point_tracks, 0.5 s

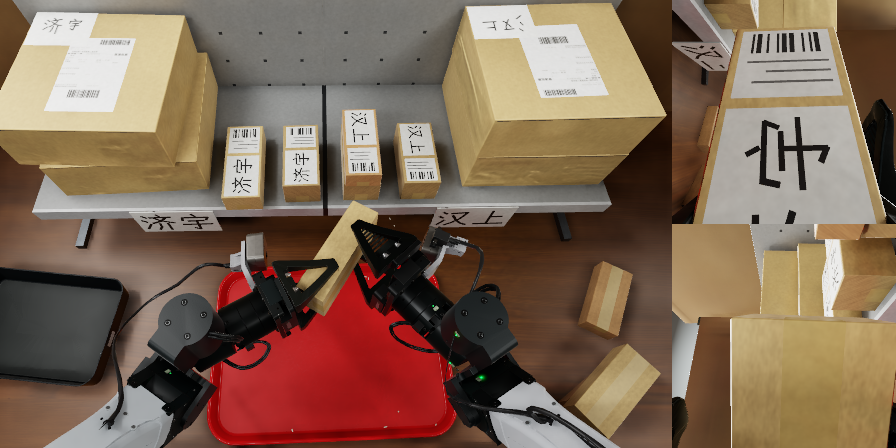R 30 28 582, -69 -66 31, -2 45 89, 92. L -11 71 572, 86 -44 25, 1 -48 -88, 62. Camera 784, 1 -46 -89
0: (424.9, 308.0, 0.545)
1: (361.5, 226.1, 0.532)
2: (355.7, 259.8, 0.632)
10: (245.2, 321.7, 0.543)
11: (327.5, 265.0, 0.536)
12: (328.0, 287.8, 0.608)

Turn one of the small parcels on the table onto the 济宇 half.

0: (494.5, 353.1, 0.519)
1: (428.3, 263.0, 0.536)
2: (433.6, 294.8, 0.631)
10: (227.2, 314.2, 0.513)
11: (308.8, 254.8, 0.545)
12: (302.7, 263.8, 0.582)
